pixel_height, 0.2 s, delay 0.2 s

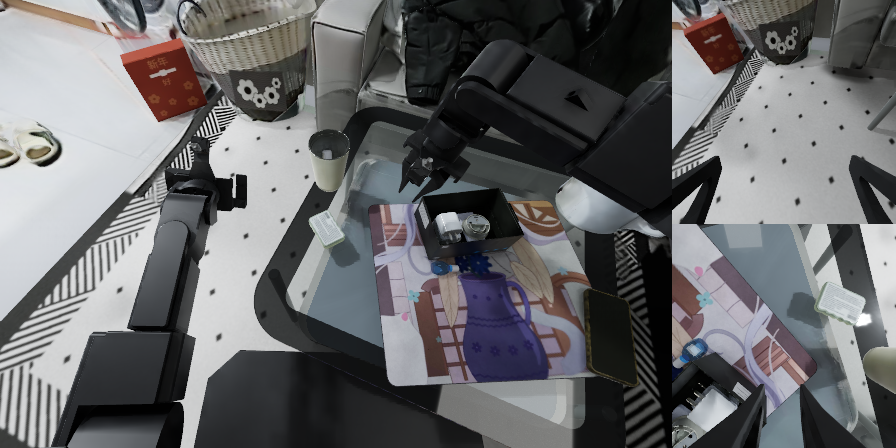R 141 434 315, -33 92 -20, -77 -13 62, 26. L -247 509 400, -9 54 84, 99 15 1, 99. Base. Camera 581, 1 87 49, 100 -2 0

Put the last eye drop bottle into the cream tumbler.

R427205143496529511501 B500500500
